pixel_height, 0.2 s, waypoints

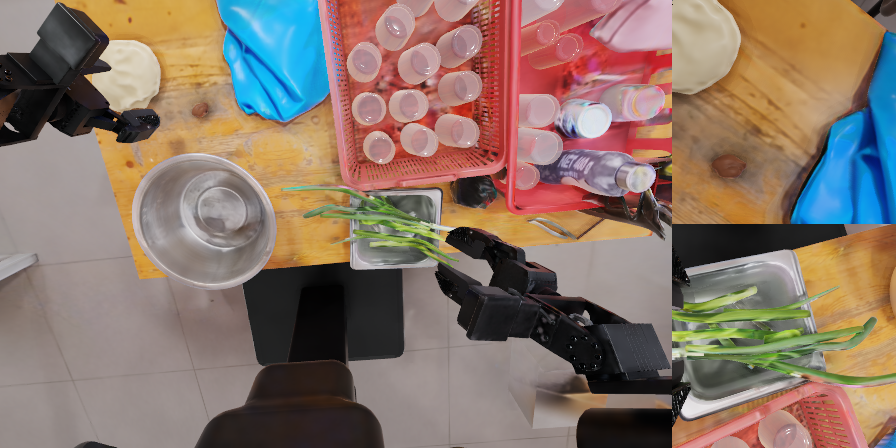R 177 513 -221, -38 93 0, 22 9 97, 35. L -334 607 31, 13 98 12, 66 1 -76, 82. Camera 738, -1 95 -31, 100 1 0

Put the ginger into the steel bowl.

R448255225500500500501 L153106128499521501501
